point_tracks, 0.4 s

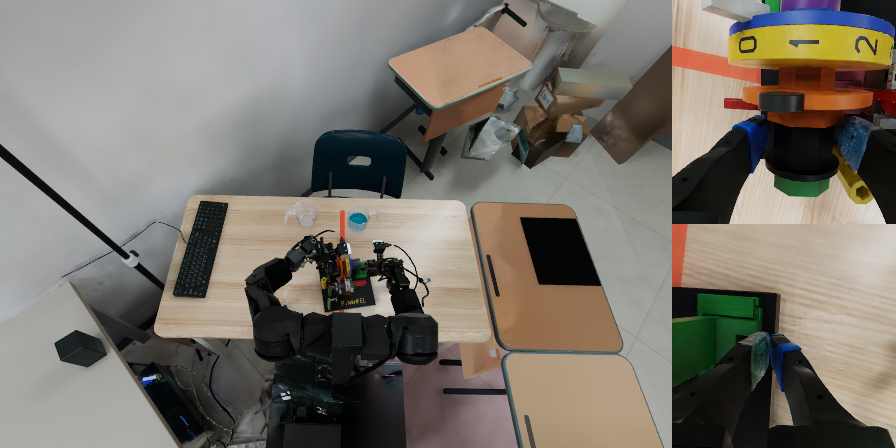R 127 165 1339, -32 9 94, 95 -4 32, 0. L -3 152 1269, 41 41 82, 17 85 -50, 44. Camera 1268, 2 -50 -87
0: (382.9, 267.9, 1.226)
1: (366.7, 267.3, 1.336)
2: (371.5, 266.8, 1.343)
10: (320.5, 255.0, 1.171)
11: (336.6, 274.2, 1.253)
12: (333.7, 258.1, 1.285)

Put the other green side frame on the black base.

0: (388.3, 265.4, 1.210)
1: (372.0, 265.5, 1.320)
2: (376.8, 264.8, 1.327)
10: (320.6, 255.0, 1.171)
11: (335.7, 268.5, 1.265)
12: (334.8, 263.5, 1.275)
